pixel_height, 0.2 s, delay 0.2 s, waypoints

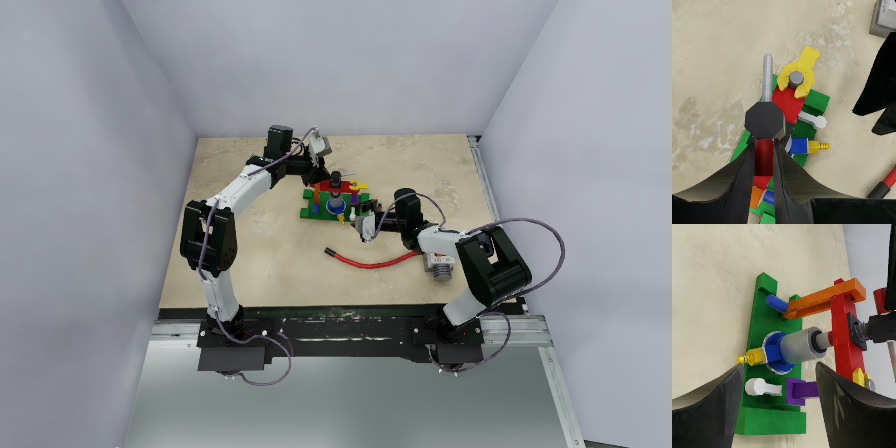R 47 842 490, -92 28 25, -1 -69 72, 55. L -30 777 597, 86 42 27, 29 2 -96, 15. Camera 966, -1 88 48, 100 1 0

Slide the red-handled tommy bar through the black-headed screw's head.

R354216123500501500501 L325177187502499492496
